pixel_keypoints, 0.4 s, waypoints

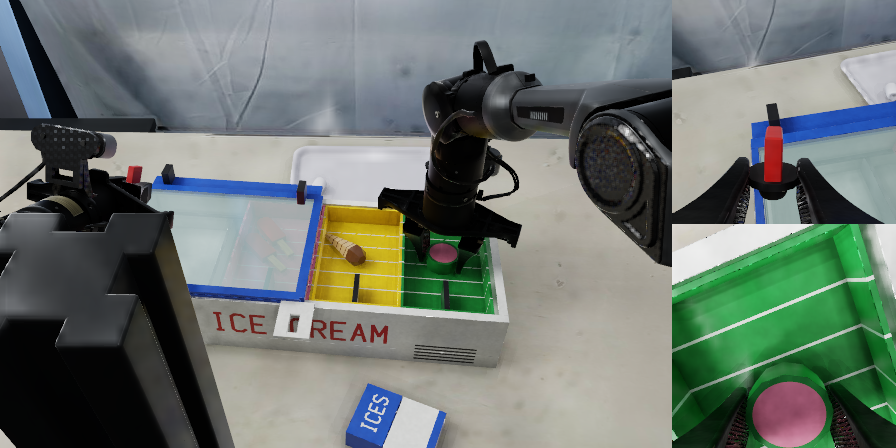R 132 39 737, 5 69 72, 90 28 -33, 41. L -246 -42 720, 19 -30 94, 97 23 -12, 25. Camera 592, 0 -75 -66

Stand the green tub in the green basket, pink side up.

R615439500577533503636561497 L239490500311453501285444499
